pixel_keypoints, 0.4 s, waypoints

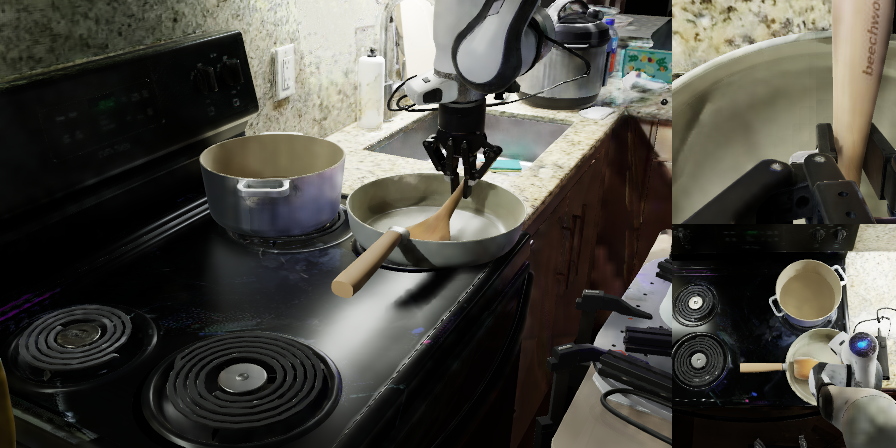R 212 -60 1297, 7 87 50, 84 21 -50, 17. Camera 594, 0 -91 -41

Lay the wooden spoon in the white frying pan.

R623349503618446500628449506
